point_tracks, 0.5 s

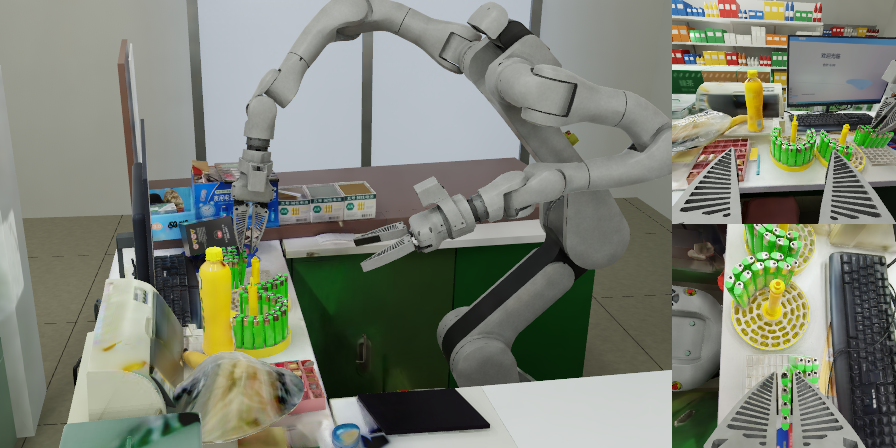R -219 56 1977, -12 98 13, -97 -9 -21, 18. L 55 61 1668, -93 37 5, -9 -35 93, 118. Camera 839, 0 -94 -34
0: (252.1, 198.4, 1.962)
1: (254.6, 247.3, 1.981)
2: (239.3, 246.0, 1.973)
10: (416.4, 231.9, 1.662)
11: (358.5, 240.9, 1.733)
12: (366.6, 266.6, 1.604)

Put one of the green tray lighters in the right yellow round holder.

0: (251.6, 199.3, 1.963)
1: (253.8, 248.1, 1.983)
2: (238.6, 246.8, 1.975)
